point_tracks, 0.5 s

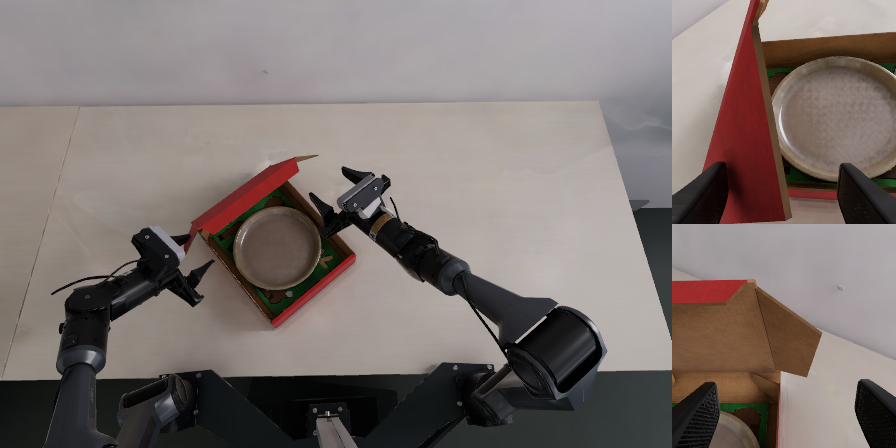R -9 -73 816, -65 -57 50, 74 -62 27, 77. L -268 55 810, 45 -35 82, 70 71 -8, 62. Camera 956, 0 -37 -93
0: (374.9, 220.9, 0.756)
1: (312.2, 201.0, 0.803)
2: (349.6, 171.1, 0.829)
10: (144.2, 282.1, 0.711)
11: (210.4, 268.1, 0.806)
12: (181.3, 237.5, 0.813)

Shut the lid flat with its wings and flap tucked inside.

0: (354.0, 200.5, 0.784)
1: (295.2, 181.3, 0.831)
2: (332.7, 153.5, 0.857)
10: (144.2, 282.1, 0.711)
11: (210.3, 268.0, 0.806)
12: (181.4, 237.6, 0.813)
